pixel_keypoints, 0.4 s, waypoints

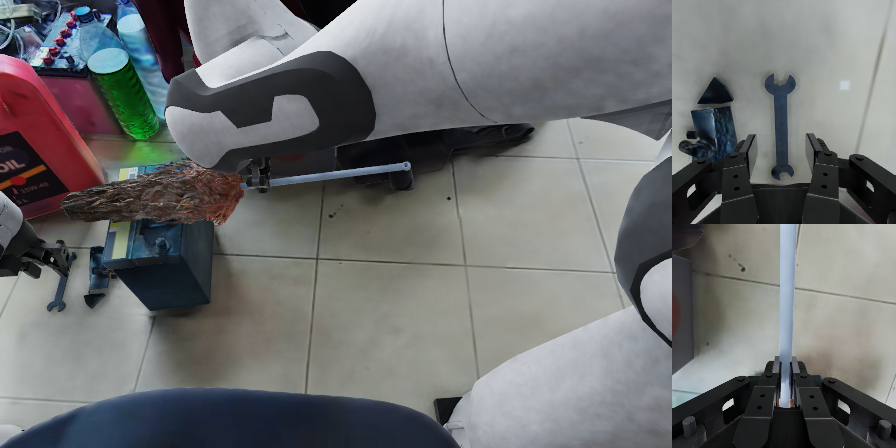R -115 -68 702, -1 54 84, 7 84 -53, 7. L -543 86 834, 0 53 85, -100 6 -4, 43. Camera 812, 0 -53 -85

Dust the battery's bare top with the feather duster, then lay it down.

R416358504428430501428445507 L175521500197570500231567500
